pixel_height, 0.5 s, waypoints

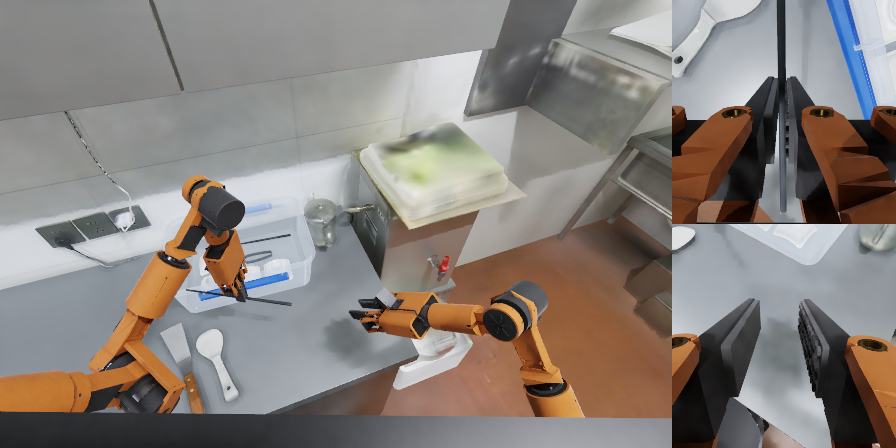R 51 648 352, -55 71 45, 63 0 78, 25. L -229 670 402, 0 100 0, 16 1 99, 4. Base. Camera 844, 0 73 69, 100 0 0

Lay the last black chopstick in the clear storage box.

R360309196500500500501 L246250184517475499496 B500500500
